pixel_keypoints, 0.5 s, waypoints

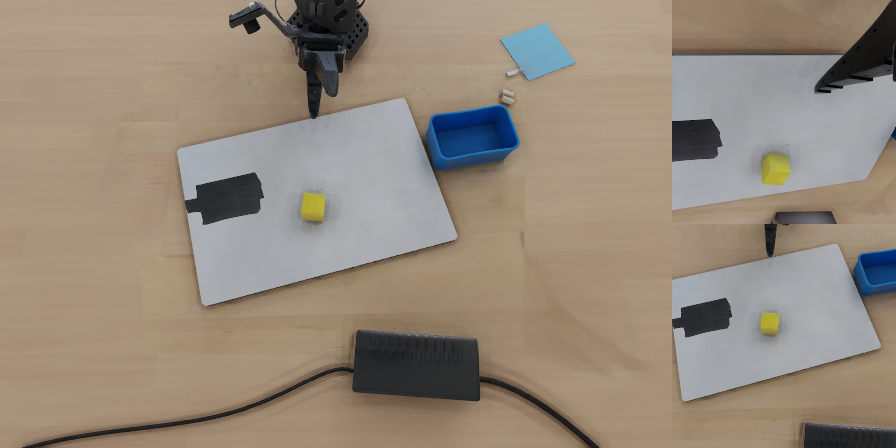R -24 -126 450, -9 79 61, -17 -61 77, 114. Camera 444, 1 -31 -95

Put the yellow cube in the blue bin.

R484149376500375468459302391
